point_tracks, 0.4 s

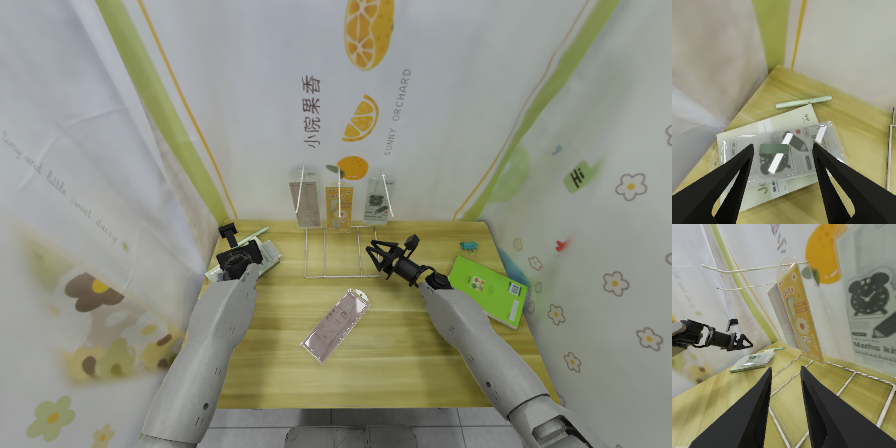R 108 68 818, -82 -54 22, 49 -42 76, 33. L -298 90 847, -34 -12 93, 89 -36 28, 69. Base. Head 0 53. Camera 828, 0 -61 -79
0: (407.2, 269.5, 0.791)
1: (368.7, 251.0, 0.798)
2: (375.5, 242.3, 0.838)
10: (240.5, 262.6, 0.735)
11: (253.8, 247.4, 0.859)
12: (225.6, 258.6, 0.835)
base: (0.000, 0.000, 0.000)
head: (0.000, 0.927)

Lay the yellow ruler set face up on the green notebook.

0: (408.0, 250.3, 0.820)
1: (368.6, 238.3, 0.827)
2: (374.9, 227.6, 0.863)
10: (240.5, 262.6, 0.735)
11: (254.0, 247.4, 0.860)
12: (225.4, 258.7, 0.835)
base: (0.000, 0.000, 0.001)
